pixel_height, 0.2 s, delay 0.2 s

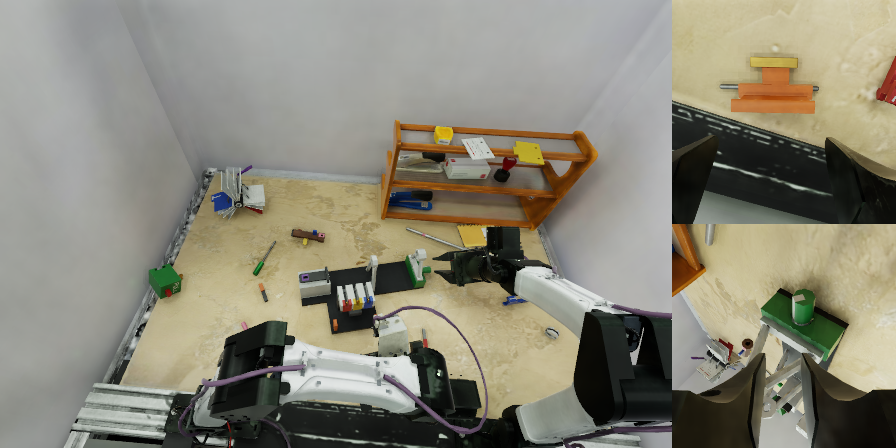R 286 732 441, -25 78 57, 9 61 -79, 28. L 115 727 153, -11 87 49, 97 0 22, 88. Camera 819, 1 79 62, 100 -2 0

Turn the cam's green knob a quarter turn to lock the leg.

R436270066448496492501 L386384092500500500501
